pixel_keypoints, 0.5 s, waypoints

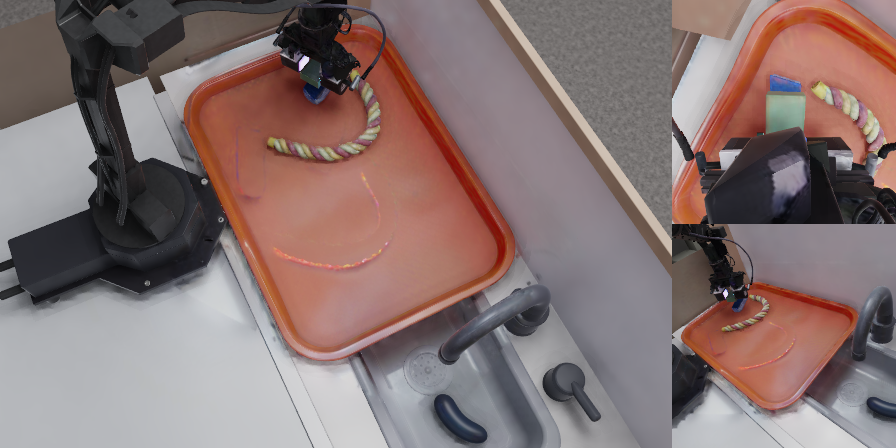R -27 -195 917, 1 39 92, 84 50 -22, 28. Camera 882, 0 -38 -92

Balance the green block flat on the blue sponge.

R476188520473275514486285520
